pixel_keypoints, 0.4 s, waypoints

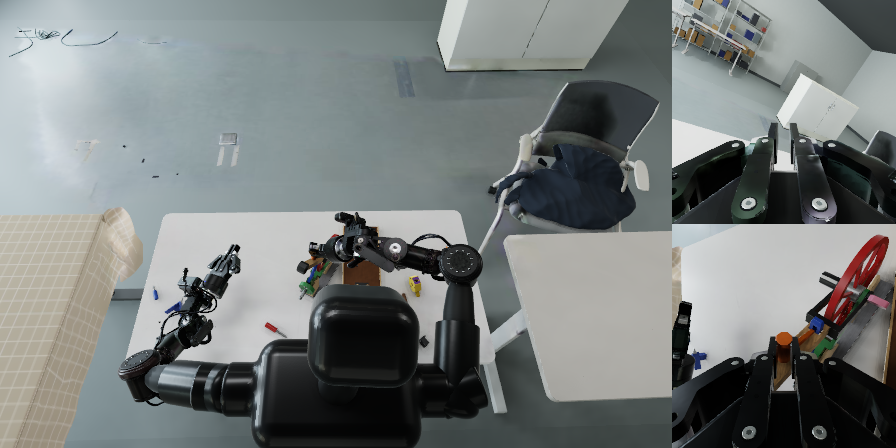R -60 92 1175, -51 15 85, 85 25 46, 14. L -333 82 1245, 32 -80 52, 83 -3 -56, 13. Camera 1267, 2 -54 -84

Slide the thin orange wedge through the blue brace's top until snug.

R490533497475540509482543500 L382584500404537498395537502
